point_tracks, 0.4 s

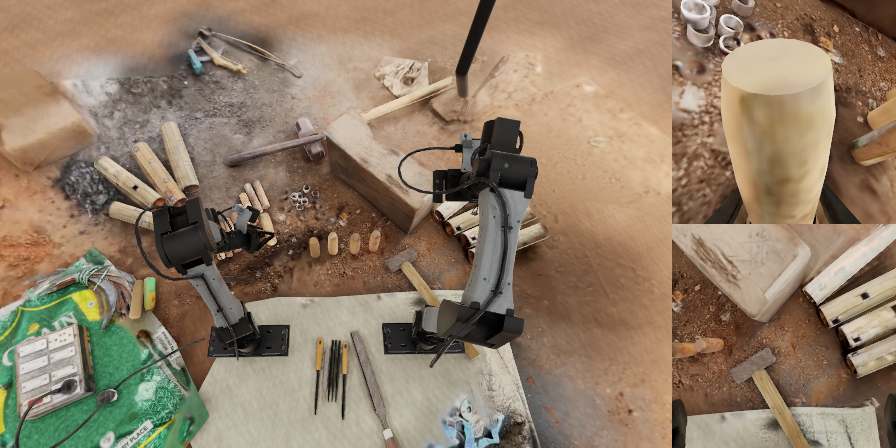R 275 -75 785, 1 2 100, 100 1 -1, 98. L -215 29 1097, 72 -16 67, 68 32 -65, 30. Camera 1064, 0 -46 -89
0: (479.4, 183.3, 0.665)
1: (431.8, 190.2, 0.786)
2: (484.8, 190.8, 0.784)
10: (232.3, 240.7, 1.016)
11: (272.0, 236.1, 1.080)
12: (263.1, 230.7, 1.113)

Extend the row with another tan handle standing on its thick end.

0: (479.4, 183.3, 0.665)
1: (431.8, 190.1, 0.786)
2: (484.8, 190.7, 0.784)
10: (251.2, 254.6, 1.024)
11: (291.1, 250.1, 1.072)
12: (287.1, 241.0, 1.088)
